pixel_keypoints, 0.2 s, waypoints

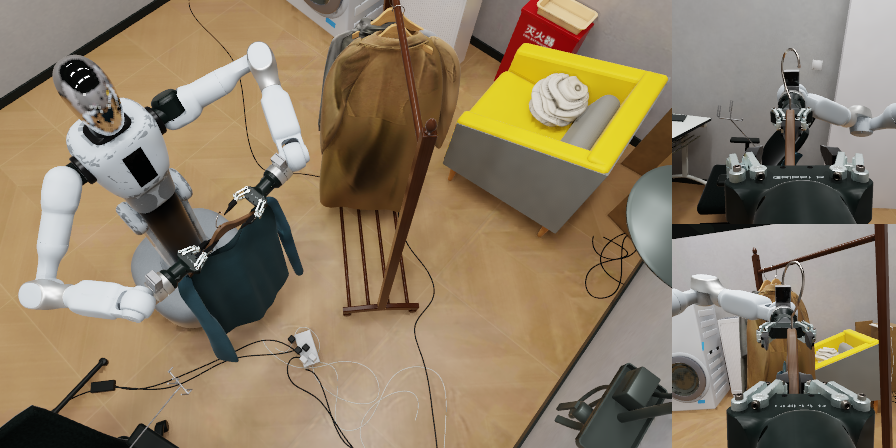R -383 53 1586, 65 -62 45, 74 64 -19, 12. L -325 -13 1603, -63 73 -26, -77 -61 18, 70. Camera 2575, 1 -46 -89

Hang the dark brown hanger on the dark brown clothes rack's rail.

R353559501380518500384524501 L422457499388485498405509499
